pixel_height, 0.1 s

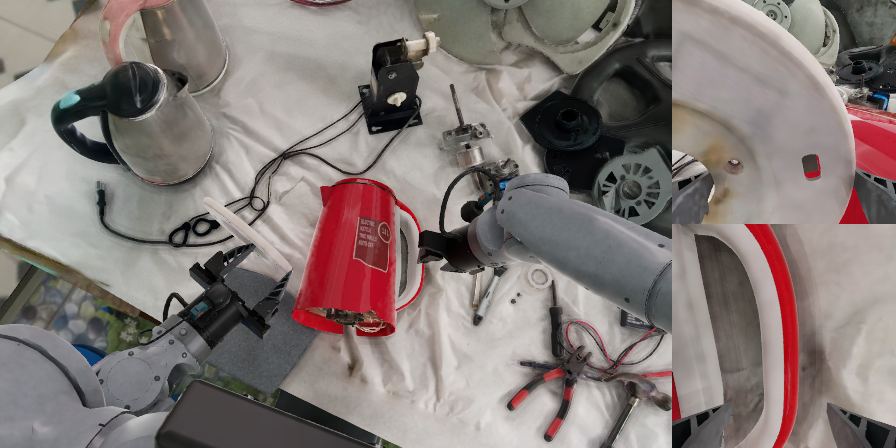R 160 873 219, -36 93 -1, 92 35 -16, 43. L -96 782 200, 61 27 74, 77 0 -64, 64. Camera 942, 0 95 31, 100 0 0

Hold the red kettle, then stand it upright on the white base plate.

R428267057500499500501 L271262160500500500459
